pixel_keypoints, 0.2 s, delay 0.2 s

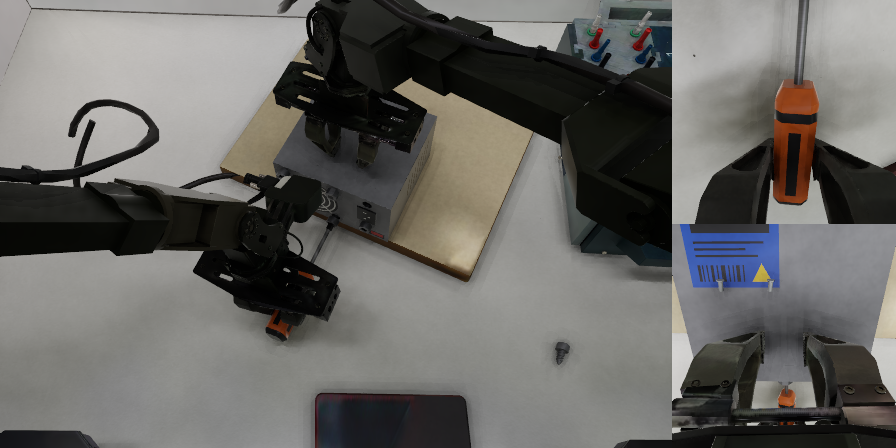R 14 -82 658, 2 43 90, 90 39 -21, 28. L -57 100 666, 19 49 85, 89 28 -36, 24. Camera 677, -4 -44 -89

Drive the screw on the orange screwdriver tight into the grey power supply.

R509312517491400513532424510 L457583481461627510445615488
